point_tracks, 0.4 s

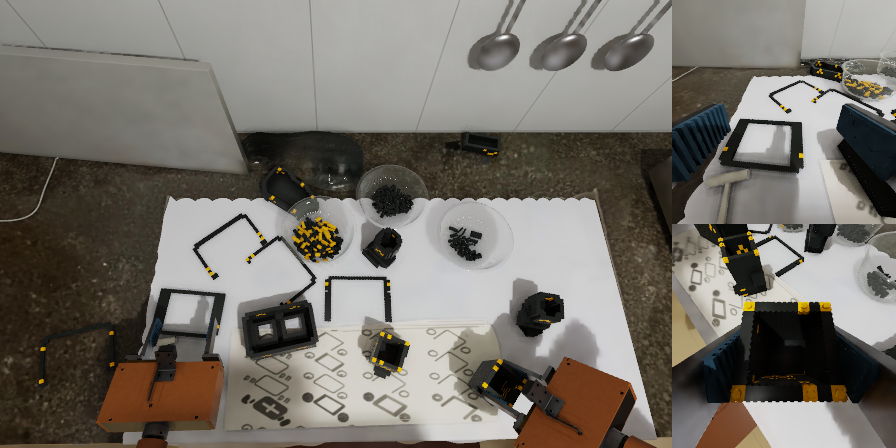R 276 265 634, -52 -12 85, 65 -70 30, 54. L -264 181 664, -3 -71 70, 100 0 4, 88. Camera 798, 1 -38 -92
0: (578.1, 424.0, 0.532)
1: (490.2, 401.9, 0.623)
2: (513.1, 365.2, 0.645)
10: (165.0, 398.7, 0.580)
11: (215.8, 327.2, 0.667)
12: (153.0, 328.2, 0.662)

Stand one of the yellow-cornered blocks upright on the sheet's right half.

0: (567.4, 422.0, 0.550)
1: (489.8, 390.8, 0.647)
2: (499.9, 374.8, 0.657)
10: (165.1, 398.7, 0.580)
11: (215.8, 327.2, 0.667)
12: (153.0, 328.2, 0.662)
